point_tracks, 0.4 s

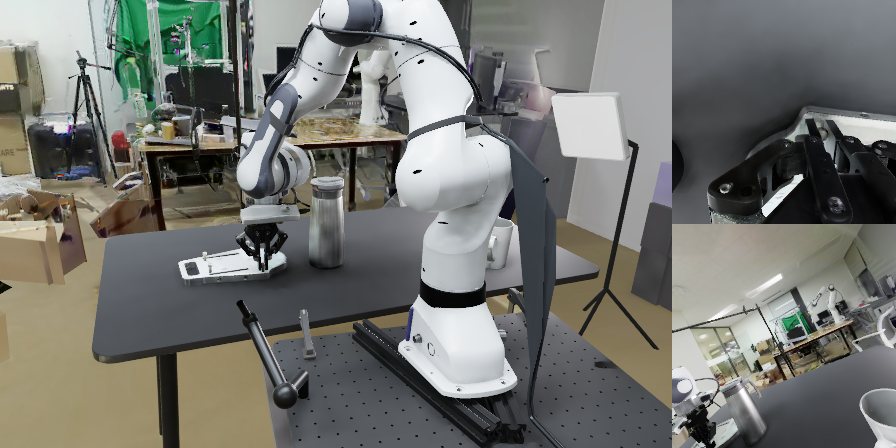R -187 104 1332, -2 94 34, -96 9 -28, 13. Camera 587, 2 -94 -34
0: (261.2, 220.5, 1.291)
1: (269.0, 264.1, 1.337)
2: (256.4, 265.5, 1.328)

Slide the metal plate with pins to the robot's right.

0: (274.6, 215.7, 1.296)
1: (279.6, 259.7, 1.339)
2: (271.7, 260.5, 1.333)
